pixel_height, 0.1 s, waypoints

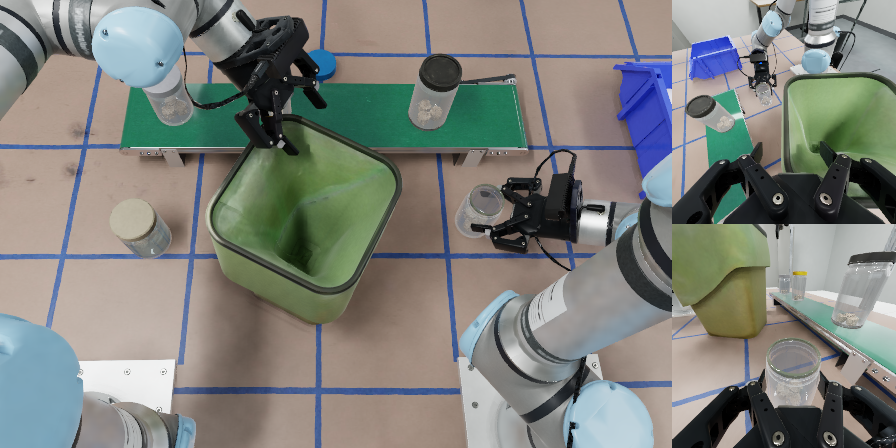R 288 868 386, -84 45 30, 34 0 94, 71. L -22 652 415, 55 79 -27, -44 0 -90, 88. Camera 926, 2 93 38, 100 -3 0

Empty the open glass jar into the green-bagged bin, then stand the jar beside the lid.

R479210058500499500460 L309130274500500500460
